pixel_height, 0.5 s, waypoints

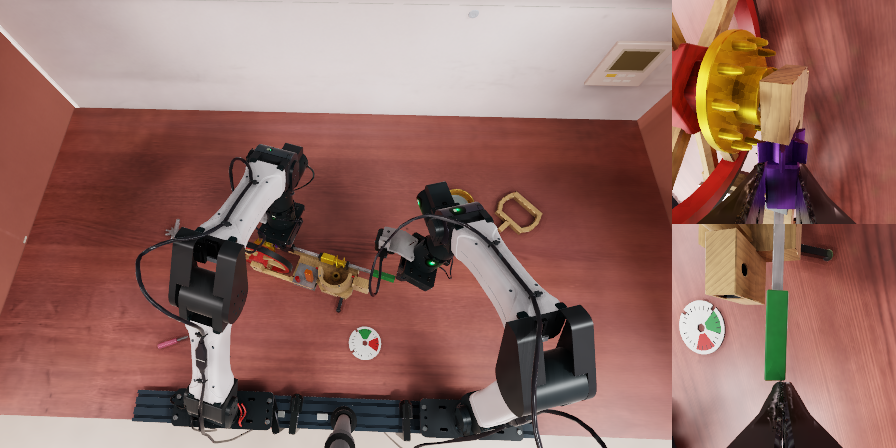R 132 828 219, -37 92 -14, 31 26 91, 0. L -118 848 300, -1 96 -27, 32 26 91, 16. Camera 934, -1 93 38, 100 1 0

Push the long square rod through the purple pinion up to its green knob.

R398275106500500500500 L285243086501501500484
